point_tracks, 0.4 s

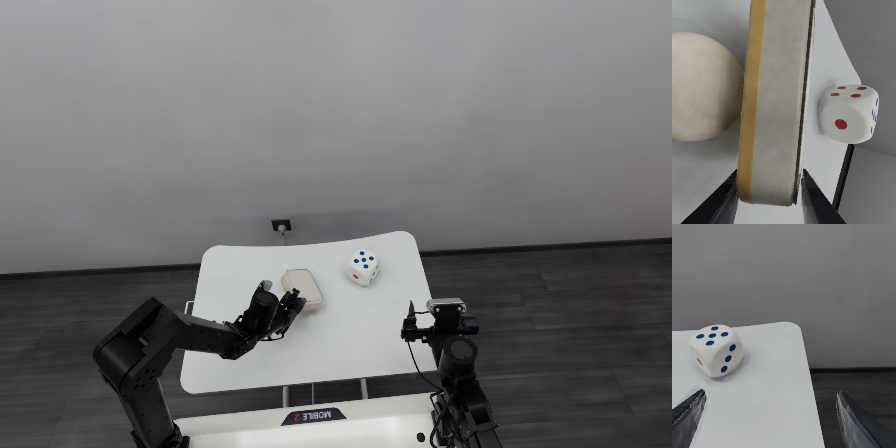R 227 195 815, -4 -60 80, 100 -4 3, 83. L -102 228 944, 48 -11 87, 51 -77 -38, 36. Camera 952, -2 -62 -79
0: (445.2, 350.0, 0.720)
1: (408.9, 306.1, 0.814)
2: (451.5, 304.3, 0.817)
10: (271.4, 321.3, 0.839)
11: (304.0, 298.8, 0.933)
12: (294.6, 312.5, 0.954)

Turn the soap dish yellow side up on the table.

10: (268.4, 314.4, 0.808)
11: (299.1, 296.9, 0.909)
12: (295.5, 302.0, 0.917)
